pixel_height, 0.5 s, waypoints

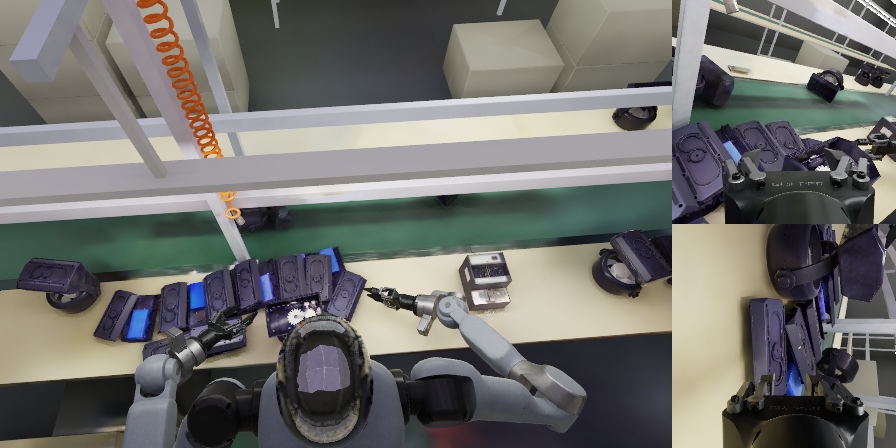R 90 1303 502, -85 37 37, -33 -93 17, 38. L -286 1152 395, 59 38 72, 80 -40 -45, 77. Camera 1390, -1 86 51, 100 2 0

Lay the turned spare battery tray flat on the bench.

R371305047503497496502 L247309238500500500499
